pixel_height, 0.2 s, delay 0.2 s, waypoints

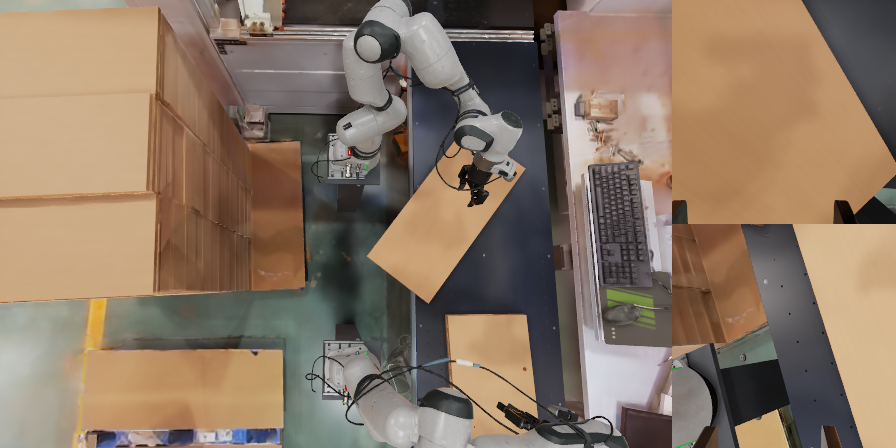R 543 1201 -407, -49 82 30, 77 56 -29, 57. L 471 1247 293, -8 90 -44, 26 -41 -88, 76. Camera 1513, 0 99 15, 100 0 0

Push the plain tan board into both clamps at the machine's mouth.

R506419335508501495501 L463204275505490495504
